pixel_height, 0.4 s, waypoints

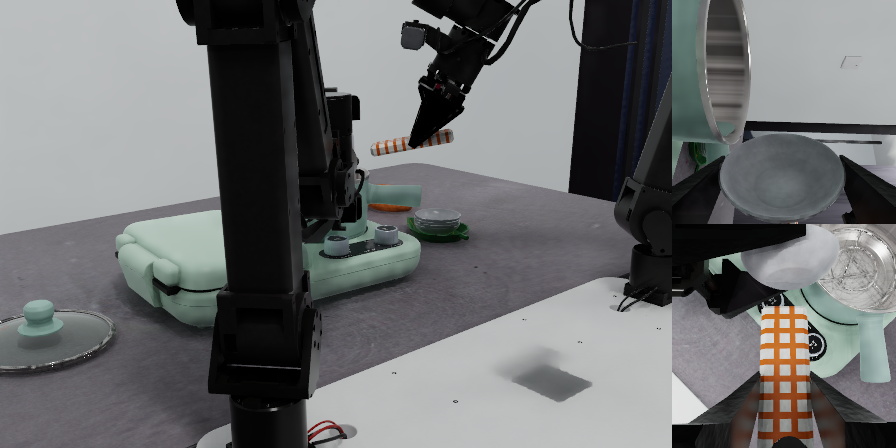R 104 148 932, -47 88 6, 11 0 99, 33. L 8 168 943, 11 2 99, -3 -100 2, 78. Camera 361, 0 27 96, 100 0 0

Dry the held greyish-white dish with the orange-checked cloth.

R398137212501501503488 L344151192498501483488
